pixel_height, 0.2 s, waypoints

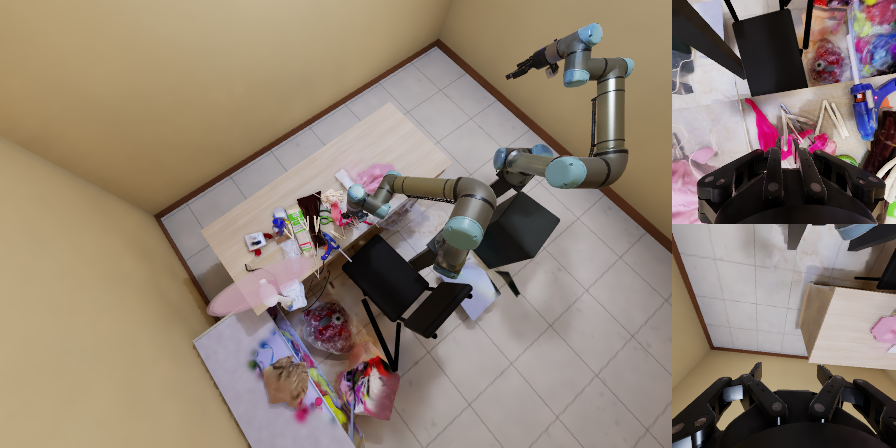R 818 1014 1056, -34 87 36, -72 0 -69, 87. L 89 1383 478, 0 100 0, -88 0 -47, 20. Camera 1449, 0 95 30, 100 0 0

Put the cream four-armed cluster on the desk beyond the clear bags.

L353218045500500500501
